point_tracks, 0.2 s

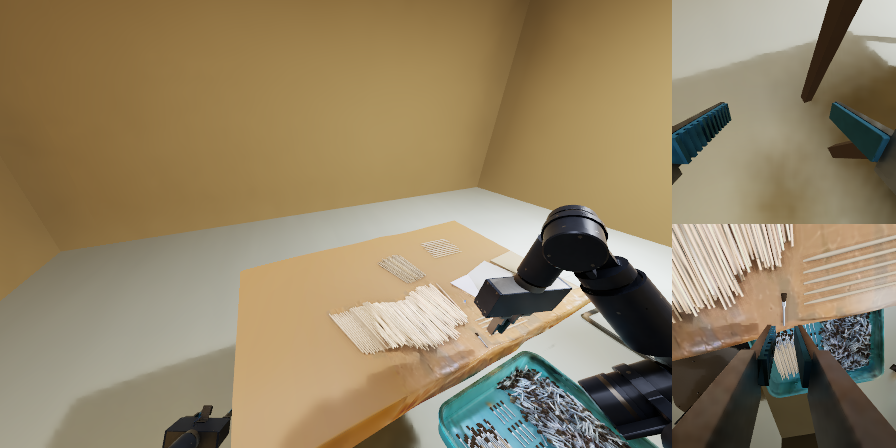R 387 252 552, -2 83 56, 99 -5 12, 17. L -420 669 815, 0 27 96, 100 1 -1, 92. Base. Camera 542, 0 -90 -44
0: (519.7, 295.8, 0.485)
1: (489.4, 329.2, 0.549)
2: (503.2, 327.6, 0.554)
10: (198.7, 431.9, 0.699)
11: (233.9, 411.7, 0.815)
12: (202.7, 411.2, 0.815)
base: (0.000, 0.000, 0.000)

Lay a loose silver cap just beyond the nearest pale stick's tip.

done
